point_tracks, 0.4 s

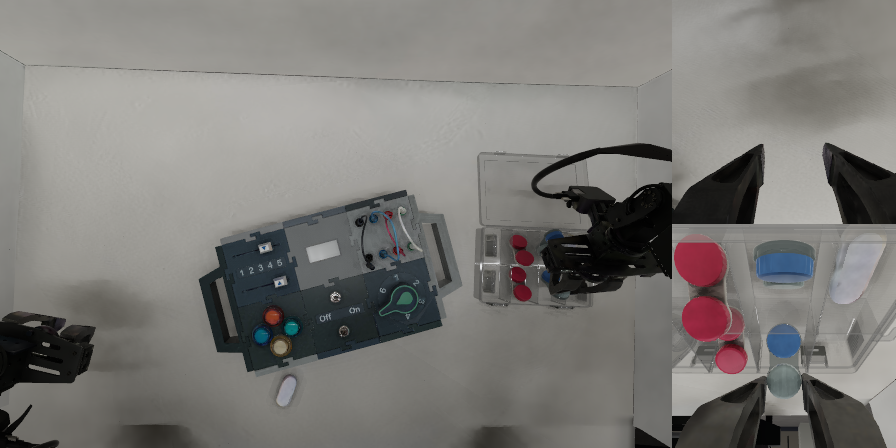R 370 105 567, -4 59 81, 100 4 2, 26. L -381 150 507, -3 3 100, -96 -27 -2, 39. Camera 631, 2 -3 -100
0: (614.2, 249.6, 0.471)
1: (549.8, 288.3, 0.567)
2: (577.7, 289.4, 0.568)
10: (-4.8, 356.3, 0.388)
11: (53.4, 322.2, 0.507)
12: (93.4, 332.8, 0.508)

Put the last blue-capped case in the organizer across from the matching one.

0: (607.6, 248.2, 0.482)
1: (548.5, 286.8, 0.578)
2: (570.2, 287.8, 0.578)
10: (-4.7, 356.5, 0.388)
11: (53.4, 322.2, 0.507)
12: (93.6, 332.9, 0.508)
